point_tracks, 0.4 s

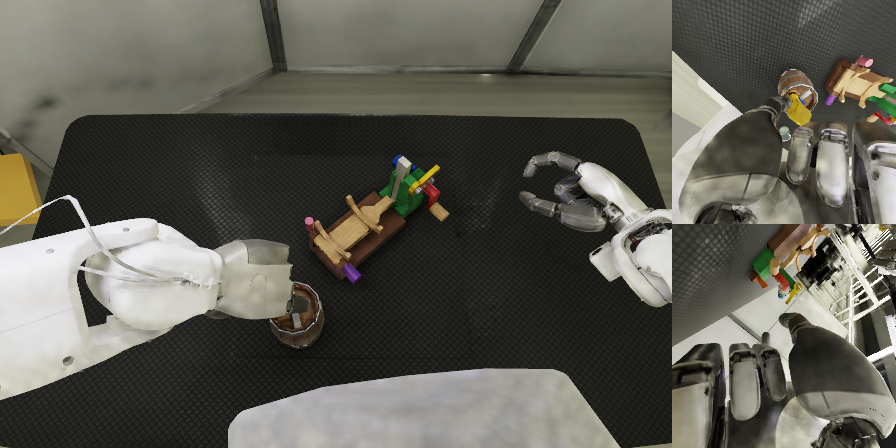R 303 -61 735, -82 -6 57, -32 86 -38, 30, tips -41 -78 199, -37 -112 198, -18 -77 99, 1 -78 93, 19 -85 82. L -89 103 631, -6 18 98, 96 -25 10, 24, tips -46 82 195, -45 116 197, -21 74 101, -1 77 95, 18 83 84. Camera 786, 0 -42 -91
0: (615.9, 186.3, 0.667)
1: (530.2, 172.5, 0.745)
2: (525.0, 198.9, 0.726)
3: (-0.041, -0.078, 0.199)
4: (-0.037, -0.112, 0.198)
5: (-0.018, -0.077, 0.099)
6: (0.001, -0.078, 0.093)
7: (0.019, -0.085, 0.082)
10: (261.7, 298.6, 0.513)
11: (286.5, 295.8, 0.633)
12: (254.7, 304.4, 0.628)
13: (-0.046, 0.082, 0.195)
14: (-0.045, 0.116, 0.197)
15: (-0.021, 0.074, 0.101)
16: (-0.001, 0.077, 0.095)
17: (0.018, 0.083, 0.084)

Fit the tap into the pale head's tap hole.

0: (615.9, 186.3, 0.667)
1: (530.3, 171.9, 0.745)
2: (524.8, 199.5, 0.725)
10: (262.6, 301.1, 0.519)
11: (278.3, 300.2, 0.638)
12: (264.0, 304.0, 0.636)
